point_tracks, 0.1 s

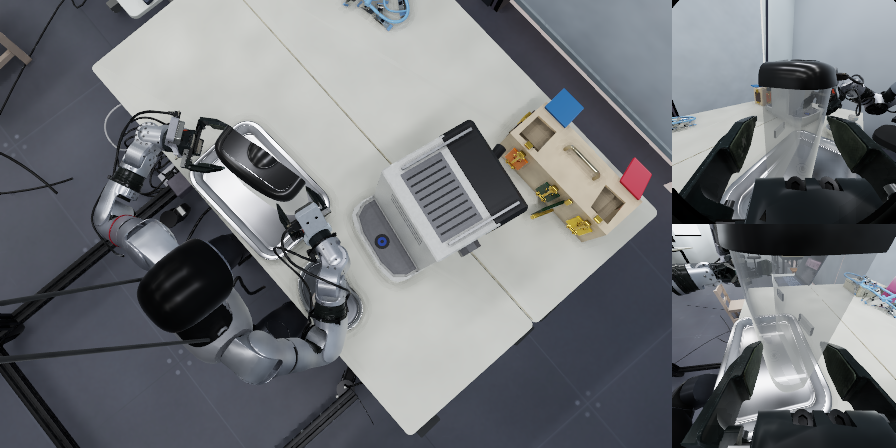R -90 -54 1243, -53 -76 37, 84 -53 10, 64. L -231 -157 1220, 96 15 -22, -19 97 -17, 81. Camera 1356, 0 -15 -99
0: (323.1, 242.8, 1.199)
1: (276.5, 209.1, 1.239)
2: (310.1, 188.1, 1.247)
10: (171.9, 140.7, 1.246)
11: (218.9, 171.1, 1.211)
12: (229.8, 124.9, 1.229)

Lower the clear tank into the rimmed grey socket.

0: (323.1, 242.8, 1.199)
1: (284.6, 204.0, 1.241)
2: (302.0, 193.1, 1.245)
10: (175.7, 140.6, 1.242)
11: (222.7, 171.2, 1.206)
12: (233.5, 124.2, 1.222)
